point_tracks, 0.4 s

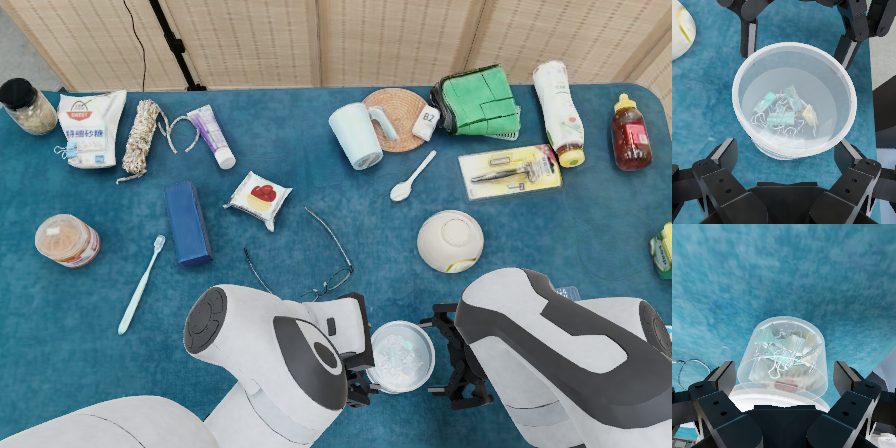R 142 203 725, -52 29 80, 13 96 -26, 85. L 50 203 724, 56 33 76, 13 87 -47, 85. Camera 828, -2 -37 -93
0: (490.5, 350.8, 0.628)
1: (422.8, 322.0, 0.738)
2: (435.5, 392.7, 0.711)
10: (323.7, 346.3, 0.633)
11: (374.7, 392.6, 0.700)
12: (363.6, 323.3, 0.749)

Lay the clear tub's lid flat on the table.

0: (491.3, 341.9, 0.617)
1: (422.8, 323.3, 0.728)
2: (438.4, 395.2, 0.689)
10: (324.8, 352.2, 0.612)
11: (376.2, 390.5, 0.690)
12: (364.6, 318.7, 0.728)
